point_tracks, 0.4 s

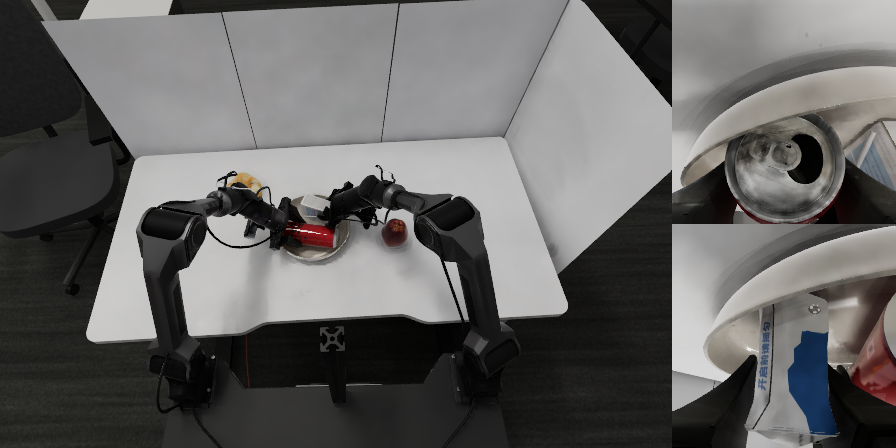R -30 -36 1095, -57 18 81, -37 82 -44, 36. L -101 27 1071, 62 40 68, 16 -91 39, 57. Camera 953, -3 -53 -85
0: (351.1, 201.2, 0.998)
1: (329.1, 202.9, 1.107)
2: (321.3, 219.0, 1.082)
10: (266.3, 215.4, 0.989)
11: (301.6, 221.0, 1.086)
12: (296.1, 247.0, 1.055)

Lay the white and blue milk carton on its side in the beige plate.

0: (351.3, 201.9, 1.000)
1: (330.5, 201.0, 1.112)
2: (320.5, 222.5, 1.080)
10: (266.3, 215.4, 0.989)
11: (301.4, 221.8, 1.085)
12: (296.3, 246.1, 1.056)
